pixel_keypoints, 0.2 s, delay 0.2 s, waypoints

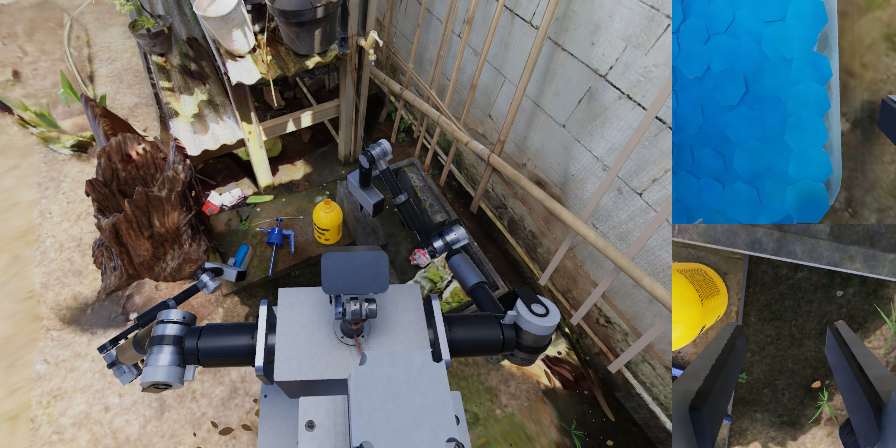R 103 -44 1302, 5 49 87, 57 70 -43, 32. L -432 204 1577, 19 8 98, 95 23 -21, 73. Camera 1450, 0 -53 -85

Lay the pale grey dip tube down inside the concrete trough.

R529455501525477499531488503 L388560472410563474393555473
